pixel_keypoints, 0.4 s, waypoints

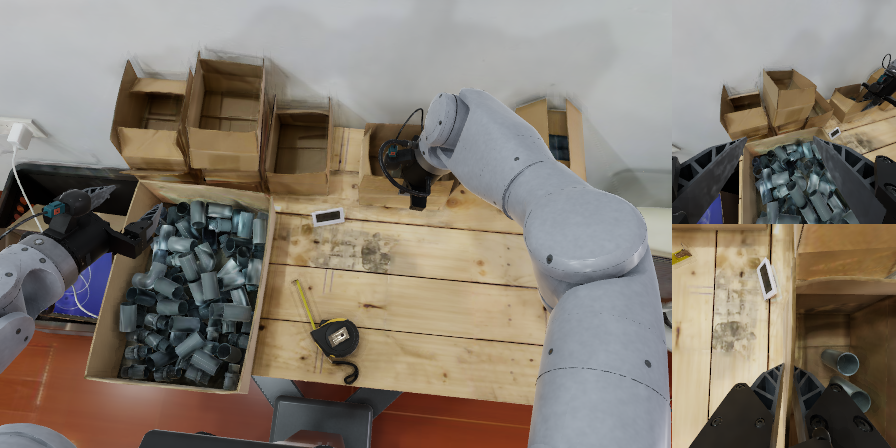R 127 -63 941, -24 32 91, 9 -93 35, 4. L -298 -32 716, 30 -52 80, 93 34 -13, 78. Camera 942, 0 -35 -94

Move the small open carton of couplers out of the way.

R588415513562462513563449511
